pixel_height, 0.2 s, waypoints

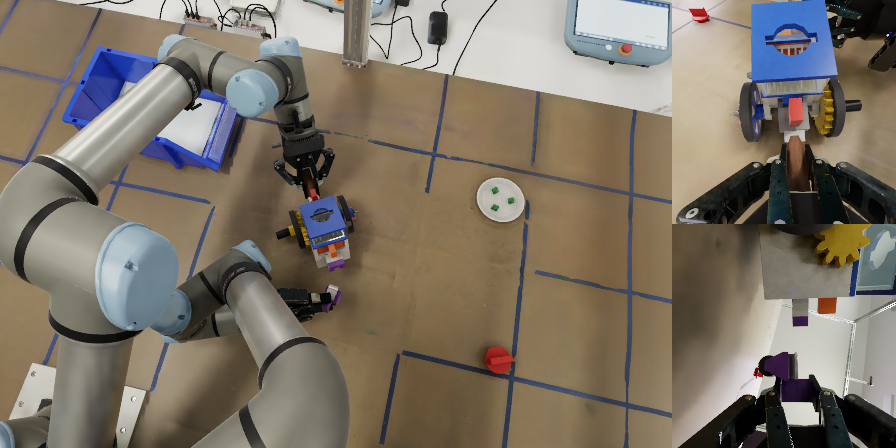R -19 881 120, 99 0 14, -4 -96 26, 34. L -54 911 371, 16 77 -62, -97 1 -25, 23. Camera 972, 0 95 31, 100 0 0

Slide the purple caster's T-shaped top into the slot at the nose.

R326303092500500500474 L311191061500500500477
